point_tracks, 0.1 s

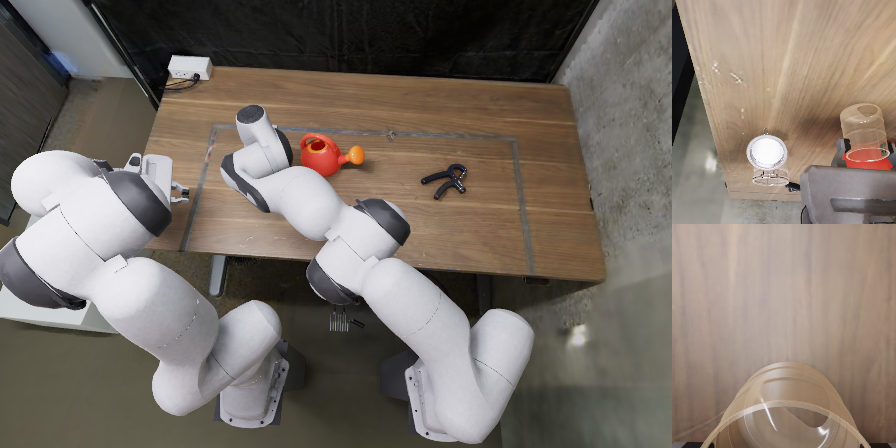R -204 -158 1191, 2 39 92, 8 -92 39, 58. L -405 -78 1022, 86 11 49, -11 -92 39, 9. Camera 1100, 0 -38 -92
0: (263.2, 151.5, 1.080)
1: (268.9, 184.2, 1.176)
2: (272.5, 162.6, 1.206)
10: (134.3, 188.2, 0.963)
11: (184.9, 190.3, 1.028)
12: (184.4, 199.9, 1.016)

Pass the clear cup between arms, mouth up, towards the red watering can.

0: (263.7, 152.0, 1.089)
1: (269.1, 184.1, 1.185)
2: (272.2, 163.2, 1.214)
10: (134.3, 188.1, 0.963)
11: (184.9, 190.2, 1.028)
12: (184.4, 199.7, 1.016)
